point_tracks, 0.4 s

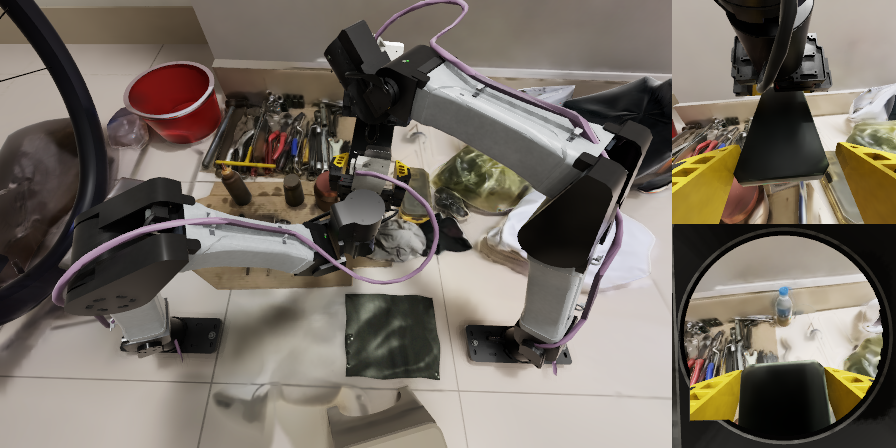R 90 -255 549, 18 -42 89, 98 17 -11, 81. L 70 -121 515, 20 -87 46, 98 17 -10, 94. Camera 613, -1 -46 -89
0: (376.0, 104.1, 0.442)
1: (354.7, 100.8, 0.555)
2: (402.5, 106.5, 0.543)
10: (361.8, 214.2, 0.460)
11: (399.8, 167.2, 0.509)
12: (342.9, 158.5, 0.520)

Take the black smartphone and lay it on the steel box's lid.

0: (376.1, 104.1, 0.442)
1: (364.3, 101.9, 0.552)
2: (392.6, 105.3, 0.545)
10: (361.6, 213.3, 0.462)
11: (398.8, 166.4, 0.512)
12: (341.7, 157.9, 0.521)
